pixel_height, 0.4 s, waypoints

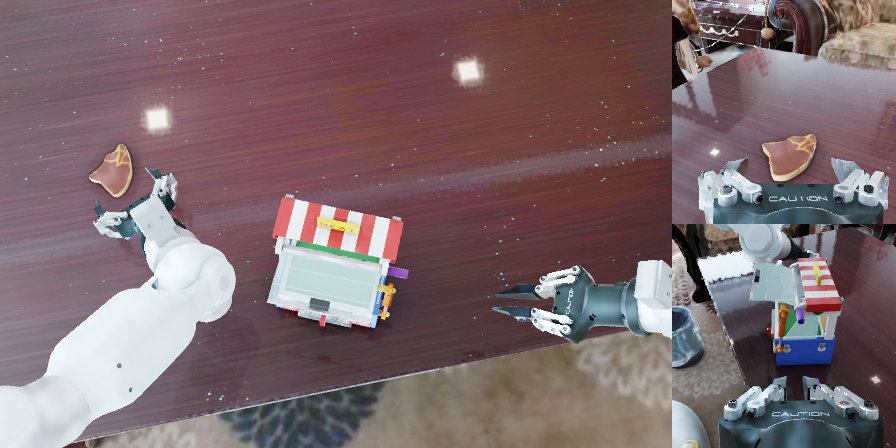R 218 967 262, -74 65 20, 26 0 97, 19. L -340 1103 491, -53 50 69, 80 1 61, 91. Camera 1148, 0 93 36, 100 0 0

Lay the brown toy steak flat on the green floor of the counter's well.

R502302181500500500501 L113171008500500500501
